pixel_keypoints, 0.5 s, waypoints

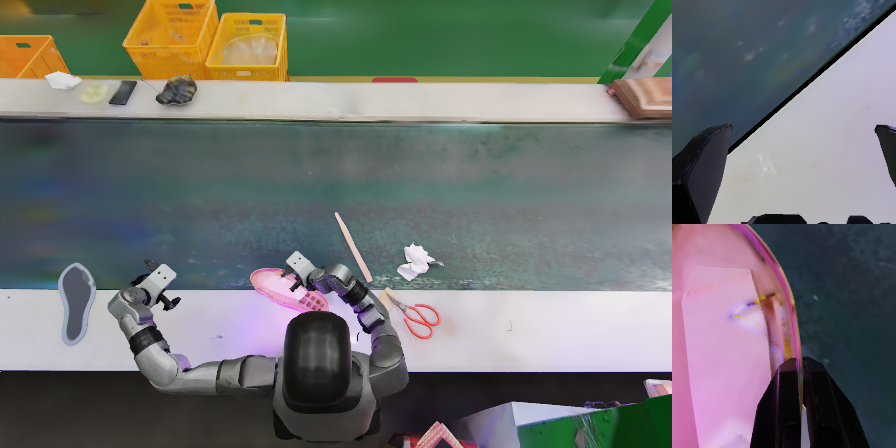R -117 164 1070, -52 9 85, 62 -64 45, 4. L -461 176 956, 9 -1 100, 73 69 -6, 81. Camera 1052, 1 -56 -83

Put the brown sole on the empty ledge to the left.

R438605471417613464420606461 L304610500
